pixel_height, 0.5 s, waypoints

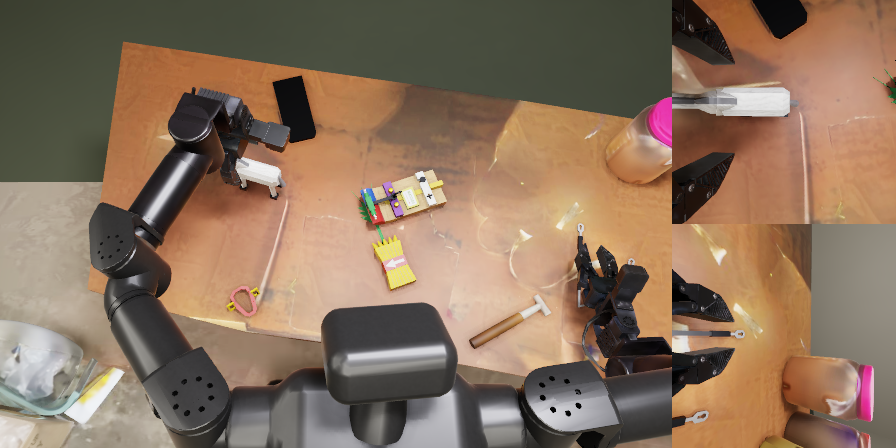R 617 1249 362, 14 50 86, 99 0 -16, 32. L -199 1176 549, 4 100 -1, -30 0 -95, 99. Camera 1315, 1 95 32, 100 -1 0

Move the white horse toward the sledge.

R592251067500500500501 L244160141502500505501
